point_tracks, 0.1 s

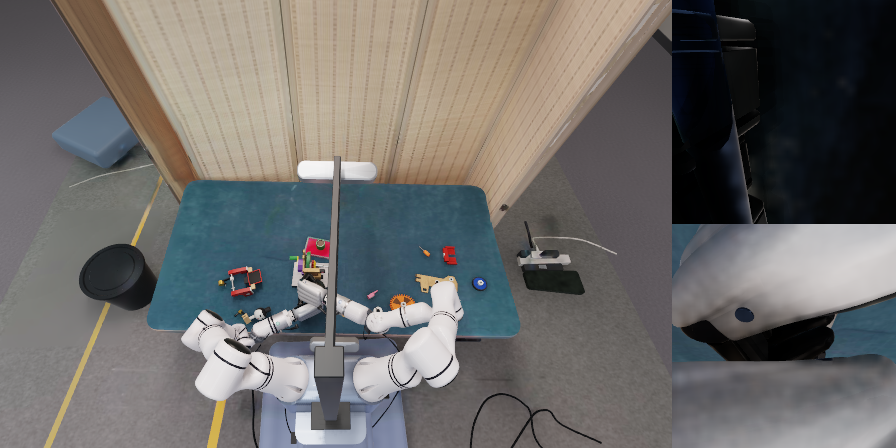R -85 206 1242, -1 -4 100, -100 -2 -1, 28, tips -25 95 121, -43 117 146, -35 73 84, -48 74 69, -61 80 56. L -84 235 1279, 8 -41 91, 100 5 -6, 27, tips 27 91 115, 52 119 137, 44 73 82, 57 75 69, 70 80 55. Camera 1303, 1 -54 -84
0: (310.1, 288.5, 1.122)
1: (318.9, 281.1, 1.242)
2: (305.7, 280.8, 1.242)
3: (-0.025, 0.095, 0.121)
4: (-0.043, 0.117, 0.146)
5: (-0.035, 0.073, 0.084)
6: (-0.048, 0.074, 0.069)
7: (-0.061, 0.080, 0.056)
10: (308.7, 307.7, 1.170)
11: (319.8, 287.6, 1.278)
12: (307.2, 286.9, 1.281)
13: (0.027, 0.091, 0.115)
14: (0.052, 0.119, 0.137)
15: (0.044, 0.073, 0.082)
16: (0.057, 0.075, 0.069)
17: (0.070, 0.080, 0.055)

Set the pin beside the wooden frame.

0: (310.1, 288.7, 1.118)
1: (320.2, 281.6, 1.238)
2: (304.4, 281.2, 1.238)
3: (-0.025, 0.095, 0.122)
4: (-0.043, 0.118, 0.146)
10: (308.1, 308.7, 1.181)
11: (320.1, 289.6, 1.291)
12: (304.1, 288.6, 1.292)
13: (0.028, 0.090, 0.116)
14: (0.053, 0.121, 0.138)
